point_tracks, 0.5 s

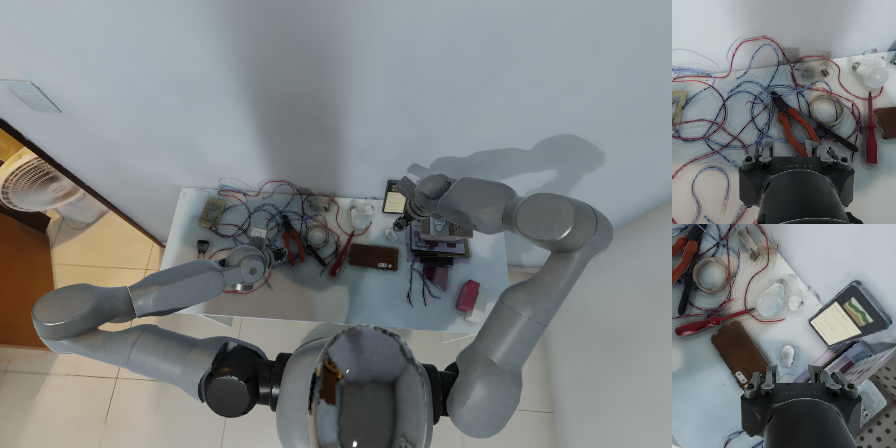R 208 -1 1212, -13 25 96, 68 -69 27, 46. L -186 75 1184, 12 -9 99, 97 22 -9, 47. Camera 1255, 0 -37 -93
0: (411.3, 213.6, 1.096)
1: (393.1, 230.6, 1.203)
2: (405.7, 216.9, 1.220)
10: (266.7, 253.7, 1.065)
11: (288.1, 249.6, 1.181)
12: (268.1, 244.9, 1.187)

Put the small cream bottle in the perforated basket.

0: (405.8, 220.8, 1.155)
1: (389.0, 236.6, 1.261)
2: (401.0, 223.5, 1.279)
10: (266.7, 253.8, 1.065)
11: (288.2, 249.7, 1.181)
12: (268.0, 244.9, 1.187)
